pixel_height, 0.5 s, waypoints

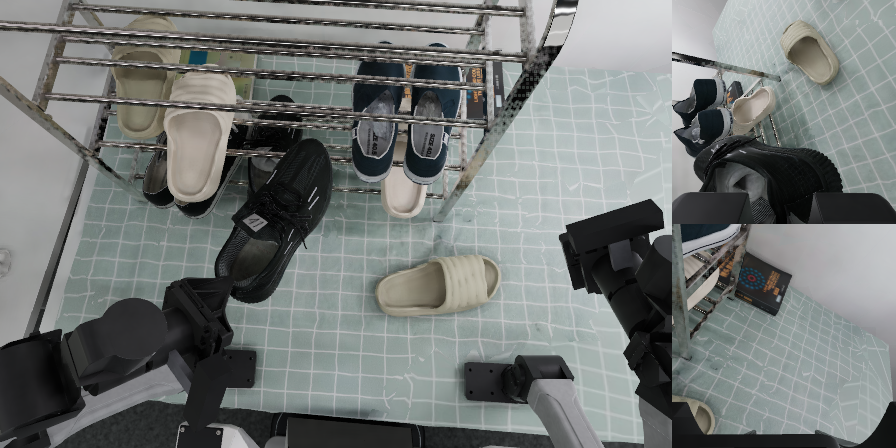R 379 633 162, 6 59 81, 89 -40 22, 49. L -150 596 100, 65 64 40, -34 72 -61, 8. Camera 915, 0 96 30, 100 0 0

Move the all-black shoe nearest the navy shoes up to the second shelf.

R593246282500500500501 L289206309501465498492
